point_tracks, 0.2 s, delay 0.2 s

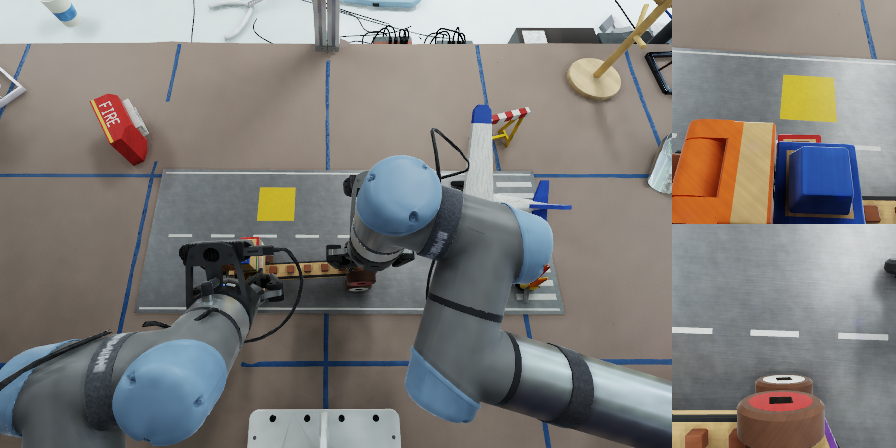R 51 74 615, -3 34 94, 100 -2 4, 48. L -147 89 581, -3 -17 98, 100 -5 2, 32. Camera 691, 1 -35 -94
0: (373.3, 246.4, 0.502)
1: (345.4, 265.3, 0.613)
2: (382.8, 264.5, 0.616)
10: (230.7, 304.5, 0.463)
11: (265.3, 275.3, 0.582)
12: (234.8, 277.0, 0.581)

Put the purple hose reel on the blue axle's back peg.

0: (369.8, 247.0, 0.502)
1: (353.9, 265.6, 0.614)
2: (369.5, 265.1, 0.615)
10: (230.4, 304.3, 0.463)
11: (255.8, 275.7, 0.582)
12: (243.9, 276.4, 0.581)
